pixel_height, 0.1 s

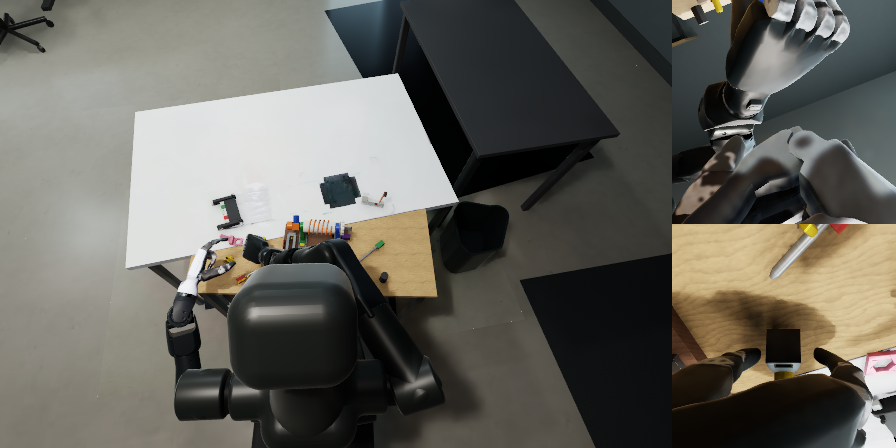R -255 1102 471, 8 95 29, -97 1 23, 42, tips -23 100 166, -25 162 182, -27 98 112, -46 102 113, -63 103 107. L -314 956 409, 95 -17 27, -31 -33 89, 67, tips 47 96 160, 49 182 162, 42 111 103, 62 113 95, 77 117 89. Camera 1125, 1 88 47, 100 -2 0

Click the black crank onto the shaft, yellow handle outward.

R259253023500500500458t500506498i501489499 L229253169500500500504t500501500i500500500r500500500
